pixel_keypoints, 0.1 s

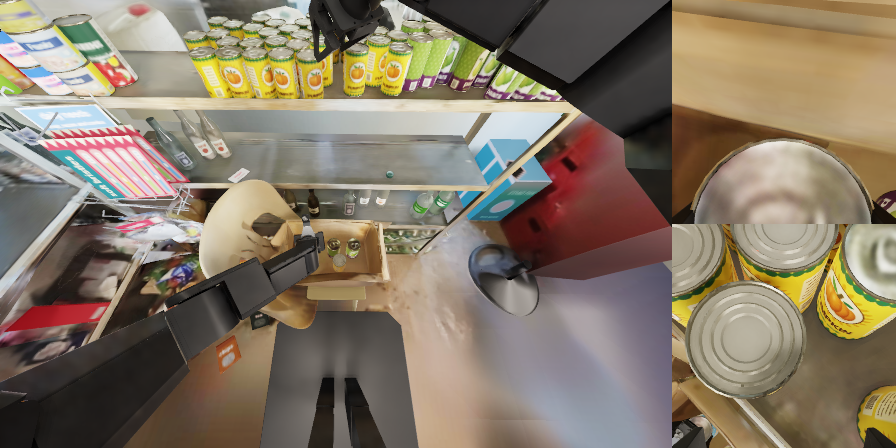R -10 -345 370, -41 0 91, 72 -61 33, 63. L -103 62 755, -10 -9 99, 99 -13 8, 61. Base. Camera 246, 1 -49 -87

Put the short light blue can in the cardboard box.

R526135493476247490509228498 L473533508479524504470526509 B500500500
